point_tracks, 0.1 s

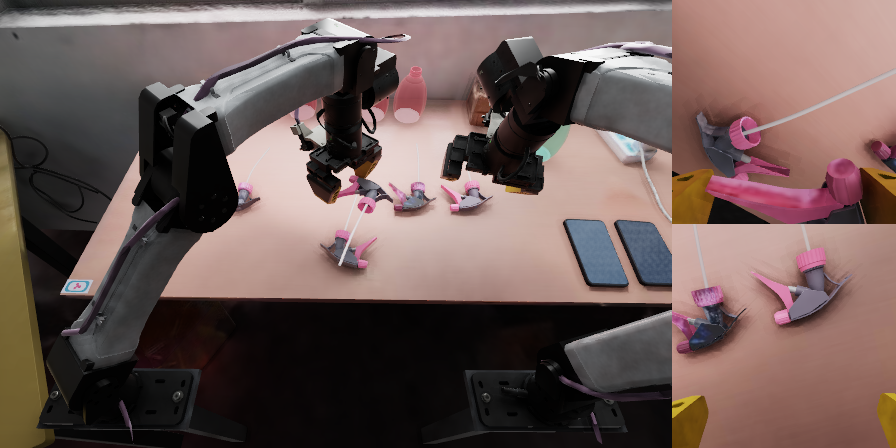R 249 -75 568, 7 28 96, 97 21 -13, 89. L 18 -70 608, 5 63 77, 70 -57 42, 71. Camera 558, 0 -59 -81
0: (512.2, 144.9, 0.453)
1: (449.3, 174.3, 0.576)
2: (514.6, 186.8, 0.561)
10: (343.6, 130.1, 0.516)
11: (362.6, 173.3, 0.627)
12: (328.1, 199.3, 0.589)

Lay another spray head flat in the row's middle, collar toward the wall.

0: (512.1, 144.8, 0.454)
1: (449.2, 174.1, 0.576)
2: (514.6, 186.7, 0.561)
10: (342.0, 130.9, 0.515)
11: (352.7, 181.0, 0.617)
12: (333.6, 194.8, 0.594)
